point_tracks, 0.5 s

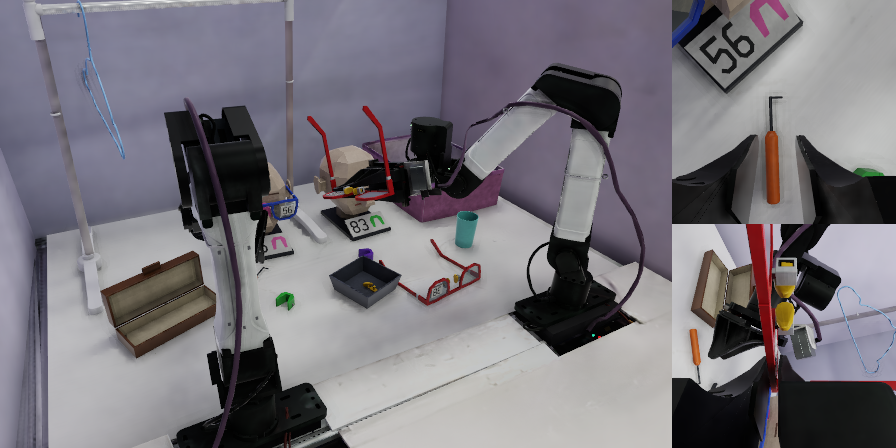R 14 -57 896, -81 29 -51, -19 -95 -23, 4. L -163 59 993, 32 14 94, 93 15 -34, 29. Camera 610, 1 -87 -49
0: (393.4, 176.6, 0.958)
1: (345.2, 198.8, 0.899)
2: (342.7, 185.9, 0.894)
10: (223.1, 247.8, 0.880)
11: (265.6, 255.6, 0.984)
12: (244.0, 251.5, 1.001)

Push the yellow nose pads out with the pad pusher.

0: (393.4, 176.6, 0.958)
1: (345.0, 197.7, 0.899)
2: (342.9, 187.1, 0.894)
10: (221.9, 253.0, 0.884)
11: (262.8, 260.5, 0.990)
12: (240.7, 256.1, 1.006)
